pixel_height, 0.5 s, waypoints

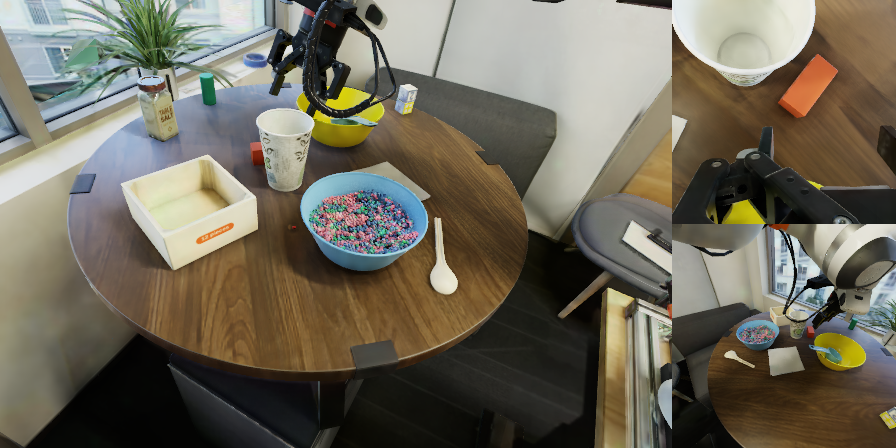R -51 296 630, -35 90 -27, -83 -16 54, 77. Camera 392, 6 67 74, 100 -10 0

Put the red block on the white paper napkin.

R281135040468546504501
